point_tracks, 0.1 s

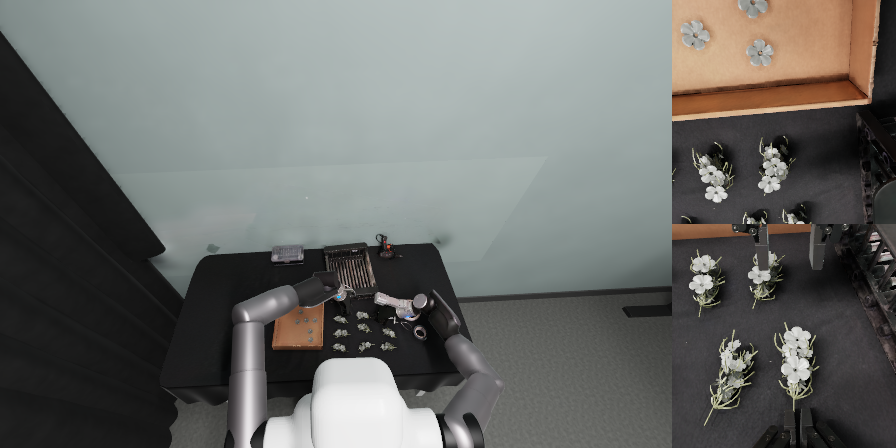R 163 413 1306, -73 36 59, 15 -75 65, 4. L 59 367 1264, 27 63 73, 6 -76 64, 30. Camera 1277, -1 -65 -76
0: (395.6, 312.2, 1.236)
1: (372.5, 319.6, 1.299)
2: (372.9, 314.6, 1.314)
10: (342.8, 296.8, 1.176)
11: (349.9, 304.1, 1.280)
12: (349.6, 315.1, 1.248)

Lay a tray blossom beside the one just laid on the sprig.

0: (395.6, 312.2, 1.236)
1: (372.5, 319.3, 1.300)
2: (372.9, 315.0, 1.313)
10: (343.1, 297.5, 1.175)
11: (350.2, 304.8, 1.279)
12: (349.8, 315.8, 1.247)
